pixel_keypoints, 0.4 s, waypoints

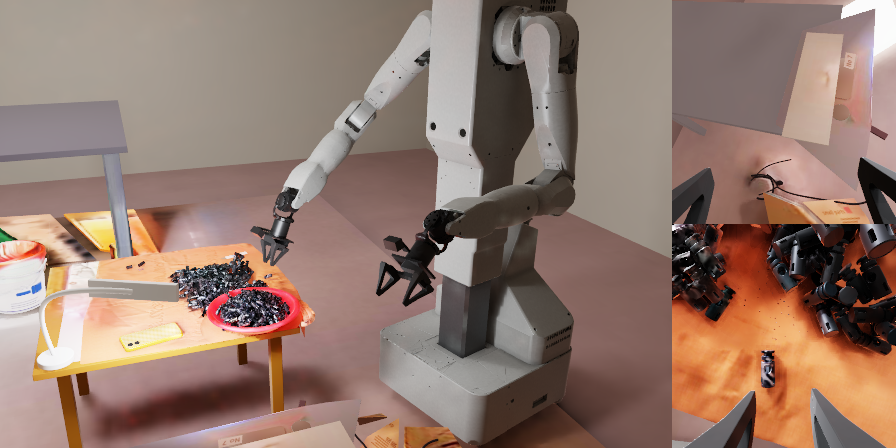R -225 125 2081, -32 95 5, -67 -26 70, 33. L 133 167 1431, -57 77 -28, -59 -15 80, 89. Base. Camera 885, 0 -94 -34

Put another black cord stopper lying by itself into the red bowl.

R445507500439562498428553501 B500500499
